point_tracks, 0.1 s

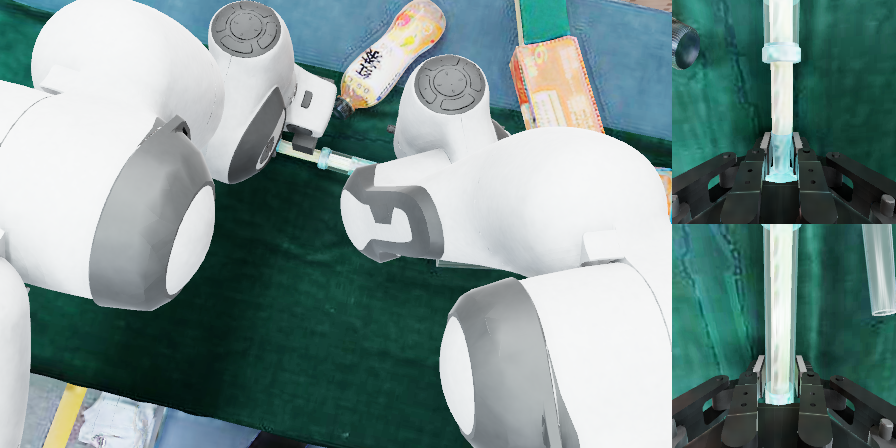R 112 -55 1127, 1 25 97, -28 93 -23, 25. L -90 -114 1143, -1 24 97, -29 93 -23, 17. Camera 1105, 0 -24 -97
0: (428.0, 153.9, 1.010)
1: (423.4, 167.7, 1.132)
2: (414.7, 198.4, 1.121)
10: (263.1, 107.7, 1.026)
11: (266.0, 153.2, 1.139)
12: (274.2, 128.8, 1.147)

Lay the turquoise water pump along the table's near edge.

0: (428.7, 152.4, 1.004)
1: (421.5, 174.8, 1.123)
2: (417.5, 188.8, 1.118)
10: (262.6, 105.6, 1.019)
11: (267.4, 145.9, 1.133)
12: (271.9, 132.6, 1.138)
